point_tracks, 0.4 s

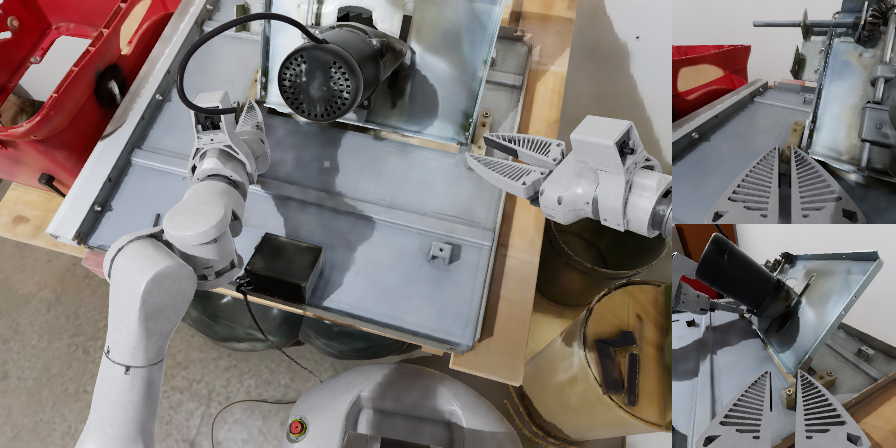R 208 -102 724, -61 -35 70, 69 -68 26, 32. L -147 -184 822, -1 -60 80, 99 -10 -5, 13. Camera 827, -9 -43 -90
0: (563.7, 176.0, 0.640)
1: (473.1, 163.3, 0.718)
2: (495.9, 139.5, 0.731)
10: (232.5, 144.7, 0.726)
11: (253.6, 107.2, 0.821)
12: (233.2, 109.5, 0.822)

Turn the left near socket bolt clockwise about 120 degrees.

0: (563.8, 175.9, 0.640)
1: (472.7, 163.6, 0.717)
2: (496.3, 139.0, 0.731)
10: (231.8, 145.1, 0.726)
11: (250.7, 107.8, 0.821)
12: (235.0, 109.6, 0.822)
